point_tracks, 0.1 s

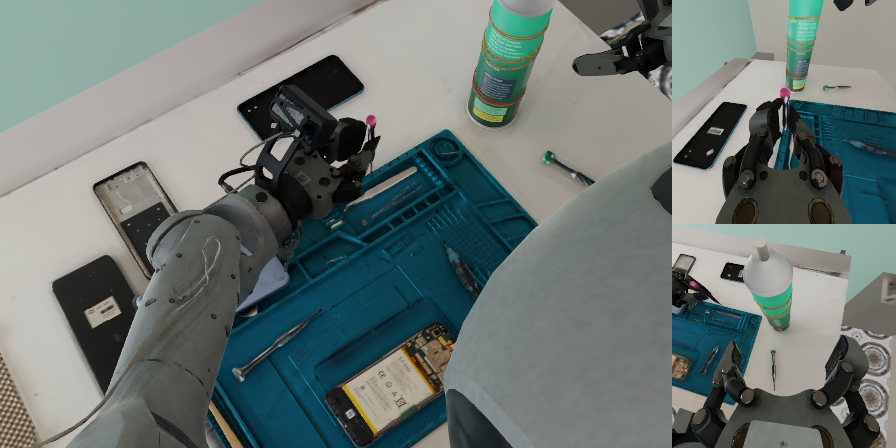R 293 -211 869, -62 -18 77, 65 -66 37, 121. L 36 -96 919, 70 -56 43, 71 60 -37, 7. Camera 858, 0 -48 -88
0: (710.5, 30.9, 0.777)
1: (568.7, 70.1, 0.843)
2: (636.1, -3.6, 0.895)
10: (291.8, 198.4, 0.867)
11: (375.6, 148.0, 0.914)
12: (358.6, 134.9, 0.924)

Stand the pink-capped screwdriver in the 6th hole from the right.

10: (292.0, 198.6, 0.867)
11: (374.4, 147.1, 0.915)
12: (360.2, 136.0, 0.923)
